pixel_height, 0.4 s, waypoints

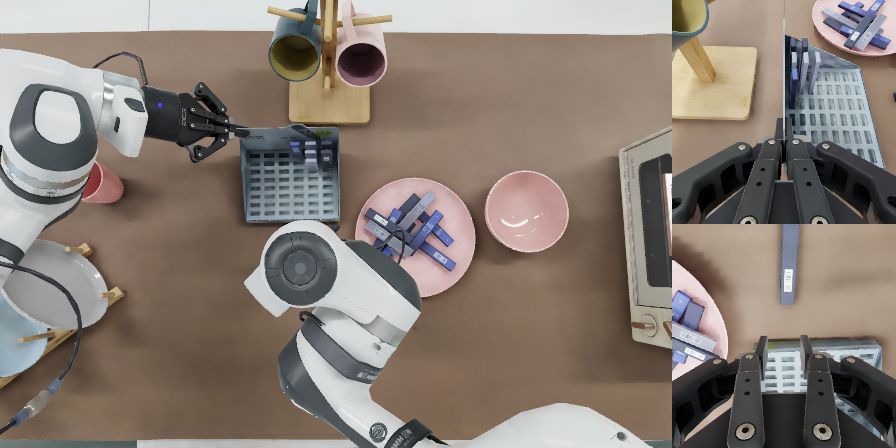R -37 750 53, 0 99 12, -100 0 2, 32. L -160 723 243, 77 63 1, 2 0 -100, 3. Camera 854, 0 99 12, 100 0 0

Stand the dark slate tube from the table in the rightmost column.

R313252049470502501499 L240133127499501501497
